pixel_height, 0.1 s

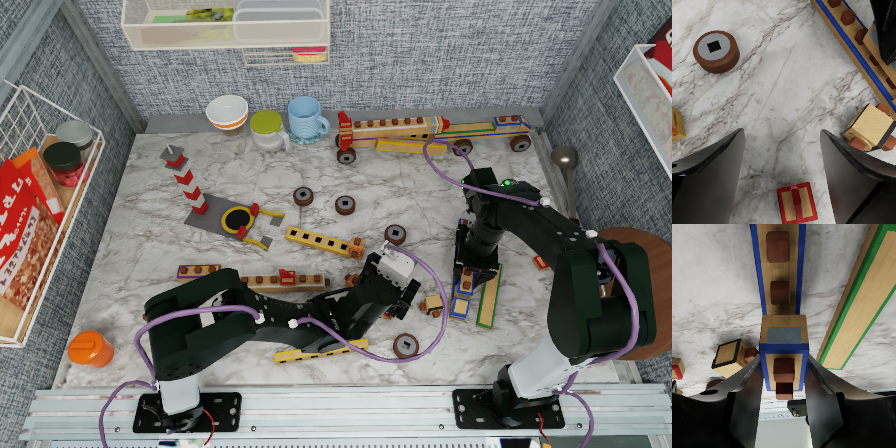R 260 803 367, 0 100 1, 97 1 -24, 32. L 114 796 362, 58 35 73, 78 0 -63, 61. Camera 859, -2 84 54, 100 2 0

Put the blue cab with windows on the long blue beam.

R465279057500500501468 L398280063500500500501
